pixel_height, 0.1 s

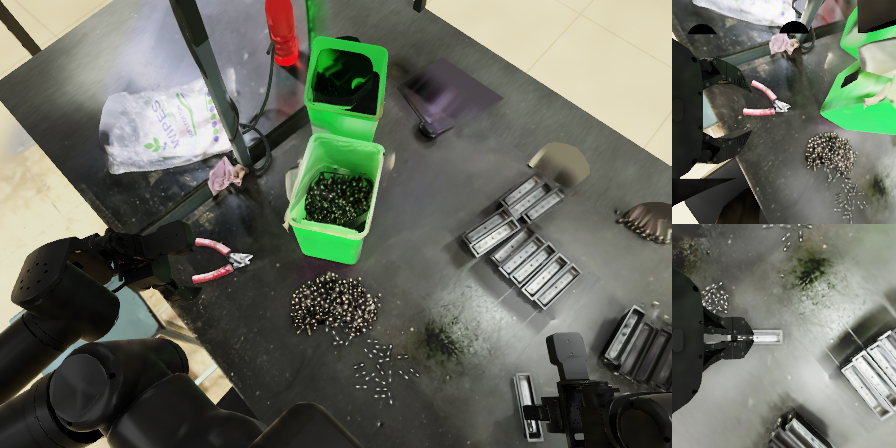R 383 950 -20, -1 100 -1, 100 1 4, 8. L -293 900 244, 23 96 17, 29 10 -95, 74. Camera 991, 0 93 36, 100 0 0

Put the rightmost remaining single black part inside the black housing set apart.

R535411040500499500492 L191272091500500500501
